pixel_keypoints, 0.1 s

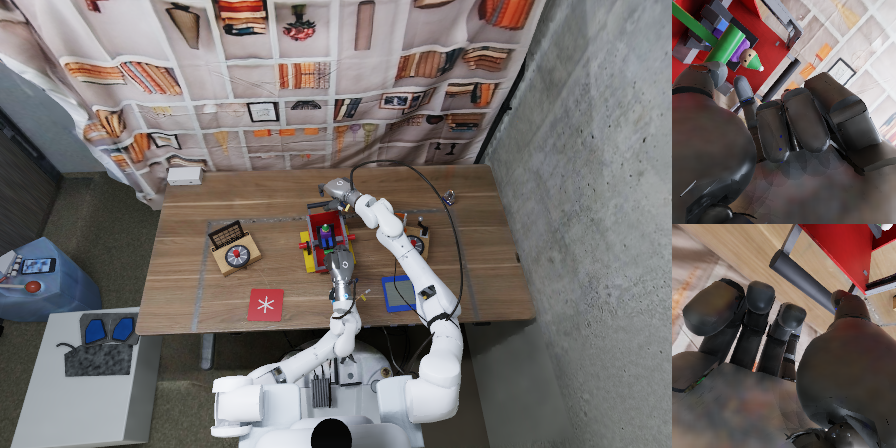R -40 -84 1449, -30 34 89, 19 94 -29, 38, tips -52 -135 240, -49 -184 239, -11 -127 173, 11 -126 167, 23 -134 140. L -1 108 1425, -47 -18 86, -13 -95 -27, 10, tips -66 154 217, -67 173 218, -32 149 128, -13 151 125, 2 165 111. Camera 1419, 0 -51 -86

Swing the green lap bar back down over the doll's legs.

R499446500488452501491479499t500500500i500501500m500500500 L516557500499536499500552501m500500500l500500500
